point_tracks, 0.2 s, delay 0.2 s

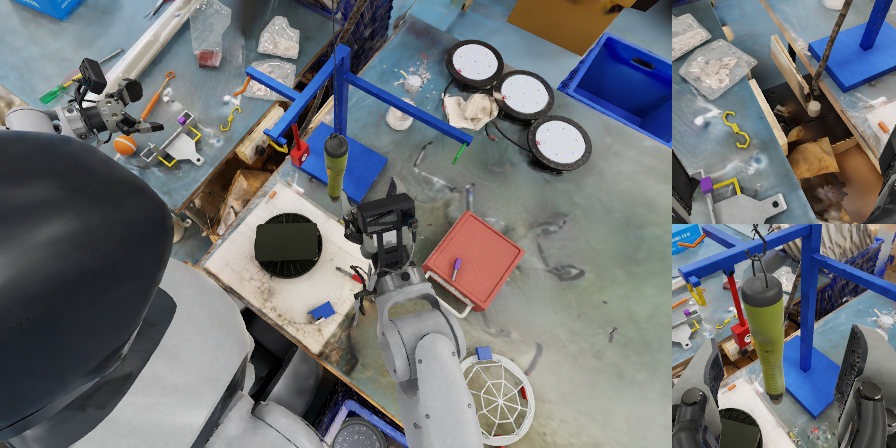R 49 -58 541, -27 -89 36, 96 -24 11, 75. L -440 -286 811, 82 -40 41, 53 80 -28, 121. Camera 992, 0 -31 -95
0: (390.7, 256.9, 0.498)
1: (338.1, 194.7, 0.535)
2: (394.5, 181.1, 0.546)
10: (99.6, 119.2, 0.762)
11: (165.7, 126.8, 0.791)
12: (143.8, 85.8, 0.830)

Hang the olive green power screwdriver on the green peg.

0: (375.2, 250.8, 0.507)
1: (322.8, 189.8, 0.539)
2: (378.6, 174.1, 0.547)
